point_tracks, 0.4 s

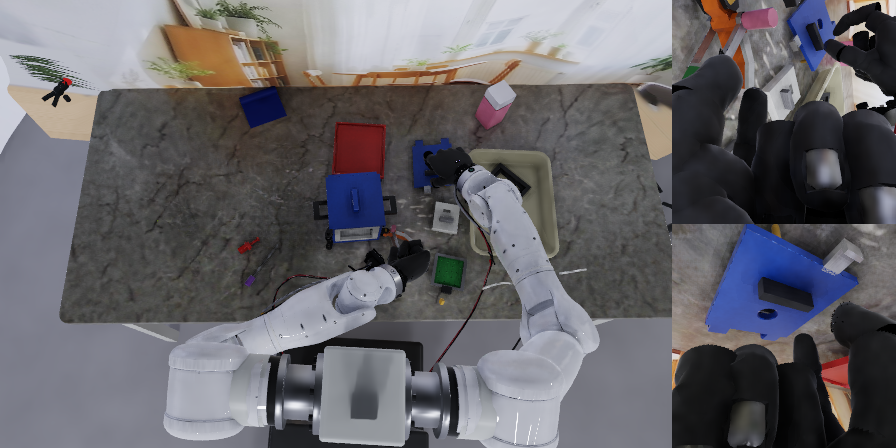R 255 -132 1324, -46 27 84, 0 95 -30, 22, tips -8 -128 210, -1 -152 198, -25 -123 111, 3 -113 108, 6 -116 93. L 163 65 1241, -17 -18 97, 96 -27 12, 12, tips 23 144 192, 30 159 182, -4 137 98, 19 125 96, 23 129 78. Camera 1277, 0 -34 -94
0: (463.4, 156.8, 1.223)
1: (432.1, 166.8, 1.331)
2: (433.1, 181.6, 1.318)
3: (-0.008, -0.128, 0.210)
4: (-0.001, -0.152, 0.198)
5: (-0.025, -0.123, 0.111)
6: (0.003, -0.113, 0.108)
7: (0.006, -0.116, 0.093)
10: (417.7, 262.2, 1.125)
11: (407.8, 248.3, 1.243)
12: (395.8, 251.8, 1.239)
13: (0.023, 0.144, 0.192)
14: (0.030, 0.159, 0.182)
15: (-0.004, 0.137, 0.098)
16: (0.019, 0.125, 0.096)
17: (0.023, 0.129, 0.078)

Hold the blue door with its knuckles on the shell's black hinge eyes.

0: (461.9, 151.8, 1.227)
1: (433.7, 162.0, 1.339)
2: (434.7, 177.8, 1.325)
4: (-0.001, -0.151, 0.198)
10: (417.7, 262.1, 1.125)
11: (408.5, 248.1, 1.243)
12: (395.1, 252.0, 1.239)
13: (0.024, 0.145, 0.192)
14: (0.030, 0.158, 0.181)
